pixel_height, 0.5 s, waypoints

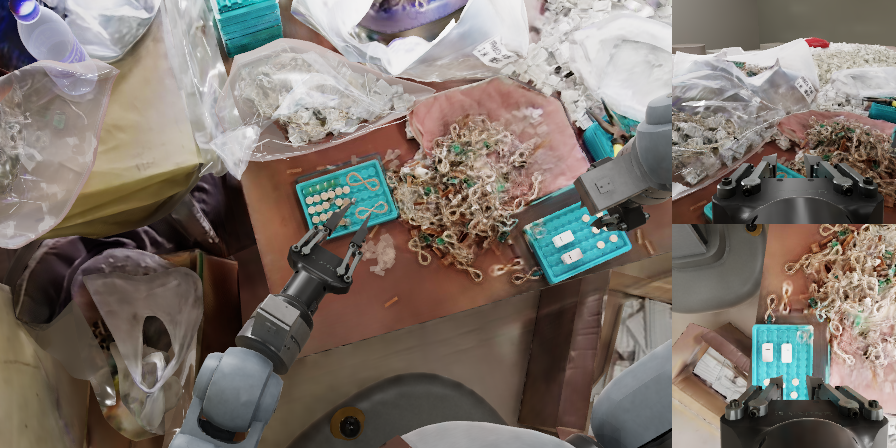R 341 994 257, 0 100 1, -41 -1 91, 24. L 29 1012 263, 48 34 80, 86 0 -52, 29. Camera 1117, 0 97 24, 100 0 0

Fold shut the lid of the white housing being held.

done
